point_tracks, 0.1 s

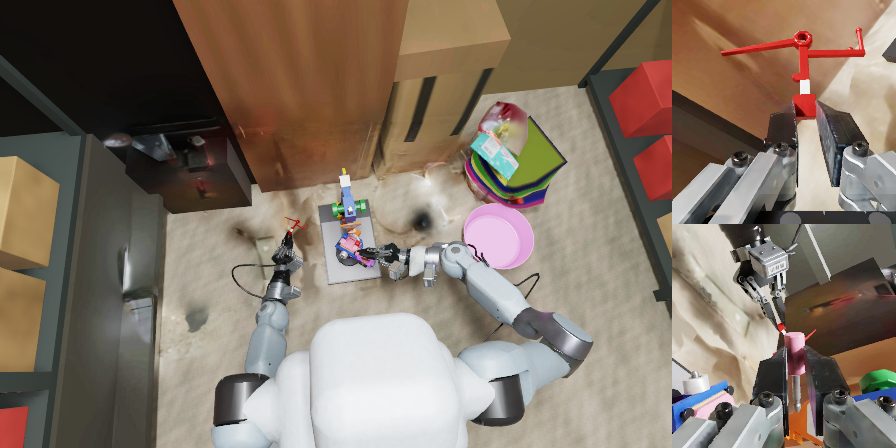R 78 91 1290, -95 -7 30, -16 -71 -69, 11. L -165 39 1430, 10 -87 48, 65 42 63, 13. Camera 1493, -1 -34 -94
0: (398.2, 256.3, 1.254)
1: (361.1, 255.8, 1.301)
2: (359.9, 249.3, 1.280)
10: (283.4, 266.5, 1.372)
11: (292.4, 237.0, 1.440)
12: (285.5, 233.1, 1.419)

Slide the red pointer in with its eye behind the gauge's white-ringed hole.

0: (396.1, 252.0, 1.270)
1: (359.6, 253.8, 1.315)
2: (358.2, 250.3, 1.300)
10: (285.2, 267.9, 1.370)
11: (294.6, 237.0, 1.428)
12: (291.0, 234.6, 1.414)
